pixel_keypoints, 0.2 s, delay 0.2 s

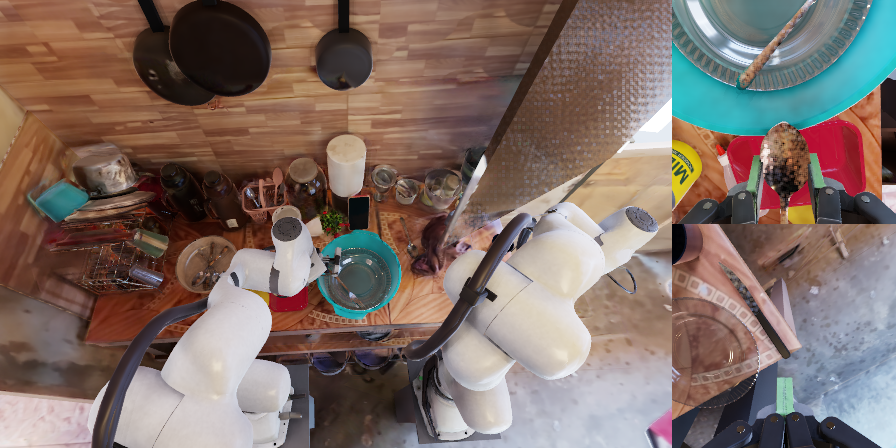R 664 158 1039, 3 49 87, 88 40 -25, 0. L -89 152 1104, 7 41 91, -8 91 -41, 38. Camera 1210, -2 -49 -87

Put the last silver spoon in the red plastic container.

L454559535461579541460569526
